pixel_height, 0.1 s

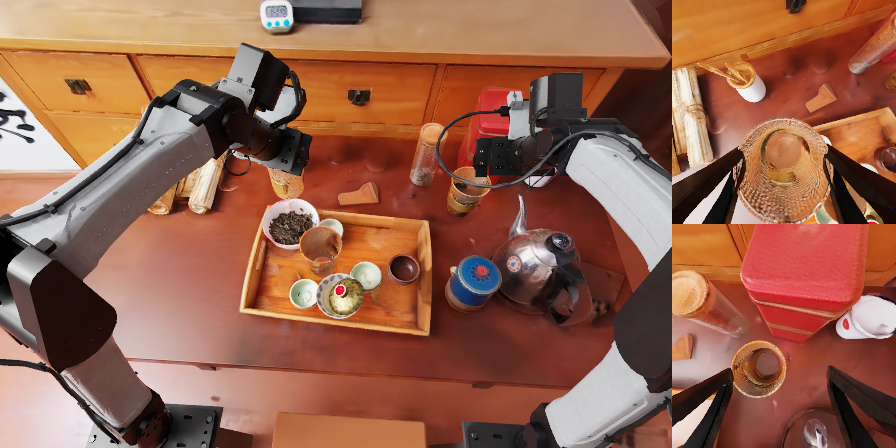R 311 541 479, 0 81 58, 100 -1 0, 89. L -95 488 454, 20 83 53, 93 1 -36, 73. Camera 709, -1 85 53, 100 1 0

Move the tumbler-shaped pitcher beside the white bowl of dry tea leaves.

R500161169500500500501 L276161247505509497495
